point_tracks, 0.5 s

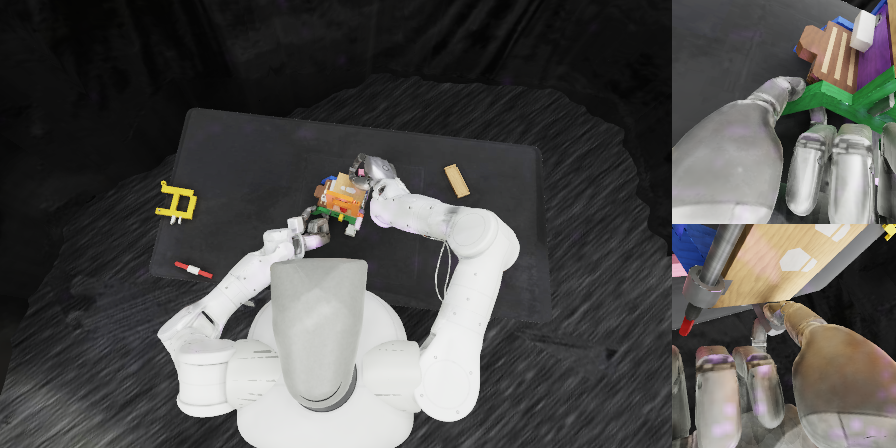R 49 -159 1267, -55 -3 84, -42 87 -25, 5, tips -38 -89 192, -39 -100 193, -24 -78 98, -3 -82 92, 18 -87 80. L -55 -44 1319, 24 -87 43, 85 40 34, 16, tips -42 81 194, -42 104 194, -25 75 101, -5 78 96, 15 80 86. Camera 1288, -1 -30 -96
0: (377.2, 168.3, 1.166)
1: (353.9, 168.2, 1.270)
2: (350.6, 175.0, 1.264)
3: (-0.038, -0.089, 0.192)
4: (-0.039, -0.100, 0.193)
5: (-0.024, -0.078, 0.098)
6: (-0.003, -0.082, 0.092)
7: (0.018, -0.087, 0.080)
10: (308.5, 244.1, 1.268)
11: (323.5, 212.5, 1.325)
12: (313.7, 207.9, 1.313)
13: (-0.042, 0.081, 0.194)
14: (-0.042, 0.104, 0.194)
15: (-0.025, 0.075, 0.101)
16: (-0.005, 0.078, 0.096)
17: (0.015, 0.080, 0.086)

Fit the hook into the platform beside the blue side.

0: (376.4, 170.5, 1.165)
1: (352.9, 170.9, 1.267)
2: (350.2, 176.5, 1.262)
3: (-0.038, -0.088, 0.193)
10: (308.4, 244.2, 1.268)
11: (321.3, 211.5, 1.322)
12: (315.8, 208.9, 1.315)
17: (0.015, 0.081, 0.086)
